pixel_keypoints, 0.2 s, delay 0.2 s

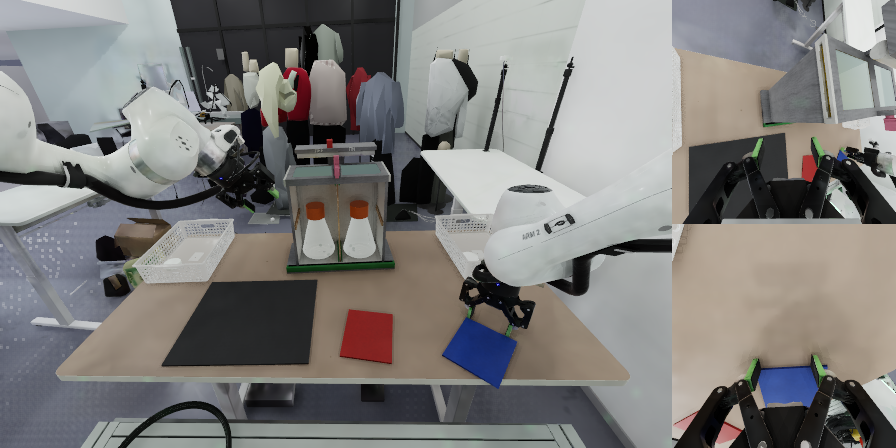R 364 239 674, 4 88 47, 74 29 -60, 75. L -190 -58 754, 49 48 73, 85 -43 -29, 72. Camera 547, -4 -88 -47

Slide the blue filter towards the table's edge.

R656596483622642482669670486 L378410590428418528416455538
